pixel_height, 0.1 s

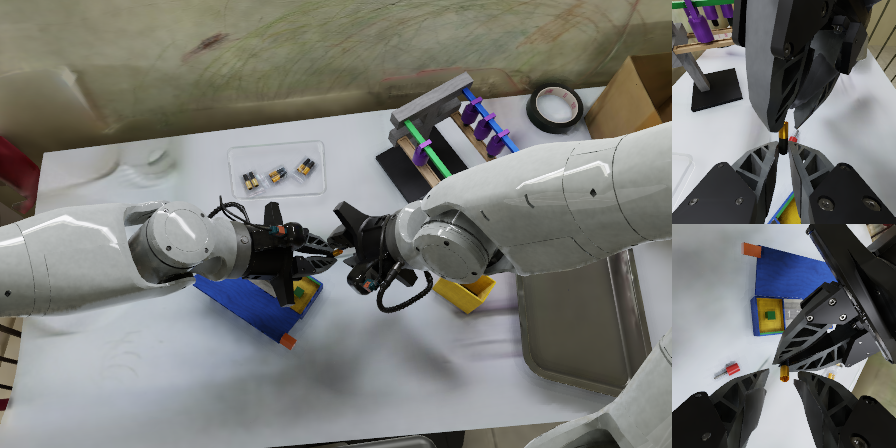R 30 736 233, -49 86 15, -68 -48 56, 30. L 5 762 231, 76 63 14, 18 1 -98, 7. Camera 864, 2 94 35, 100 -2 0

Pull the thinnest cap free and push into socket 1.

R341253122500500500470 L328256102500500500493
